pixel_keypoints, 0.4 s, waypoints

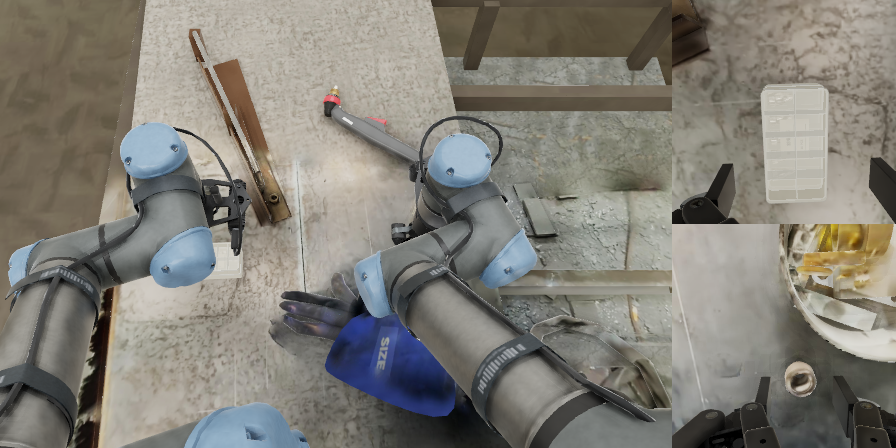R 160 49 967, 0 42 91, 100 1 0, 45. L -224 41 929, 0 43 90, 5 90 -43, 87. Camera 944, 1 -43 -90

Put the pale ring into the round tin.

R598508525571549522602549522 L354490500369577501373496499
